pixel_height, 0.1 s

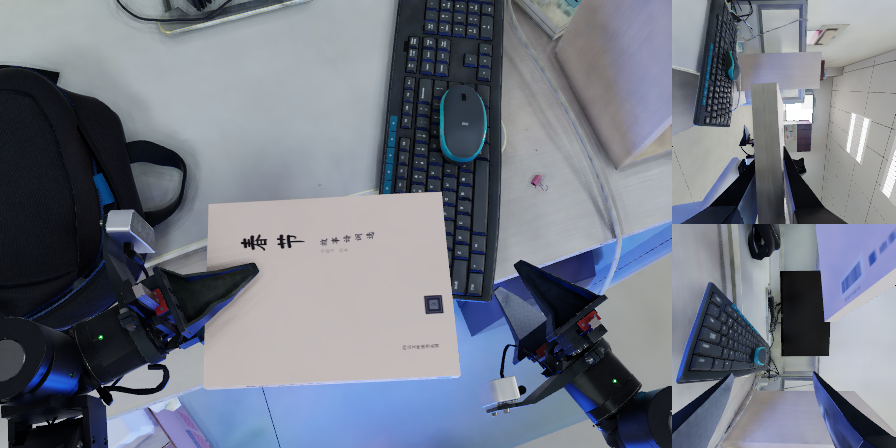R 183 623 149, -59 5 81, -2 -100 5, 87. L -80 536 135, 88 -1 47, -2 -100 2, 19. Camera 795, 0 94 33, 100 0 0

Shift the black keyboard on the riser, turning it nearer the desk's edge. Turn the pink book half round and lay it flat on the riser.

R518284179497475494501 L245278260500500500481
